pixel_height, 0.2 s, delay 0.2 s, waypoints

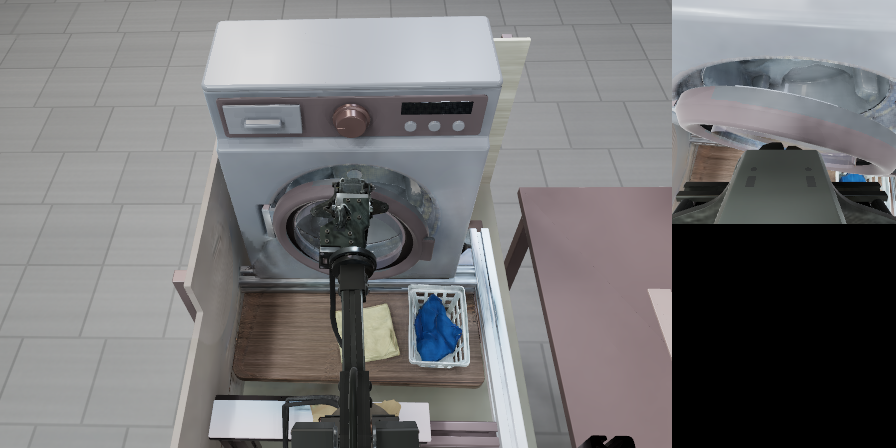R -5 609 471, -4 80 60, 100 1 5, 0. Camera 927, -3 80 59, 100 4 0

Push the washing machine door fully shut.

R355202320503507501500
